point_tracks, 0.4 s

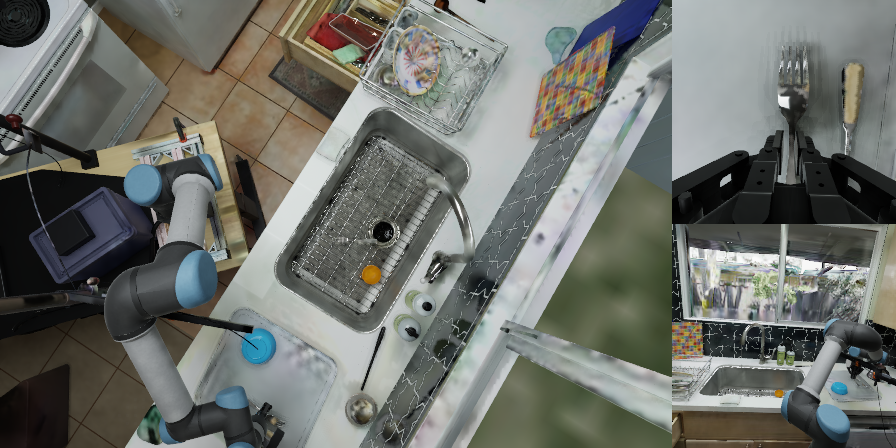R -234 601 1242, 0 9 100, -53 85 -8, 11. Camera 1576, 0 -9 -100
0: (254.2, 429.7, 1.123)
1: (264.8, 409.1, 1.244)
2: (259.6, 417.7, 1.241)

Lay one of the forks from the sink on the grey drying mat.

0: (254.2, 429.2, 1.133)
1: (266.2, 406.6, 1.254)
2: (258.1, 419.7, 1.250)
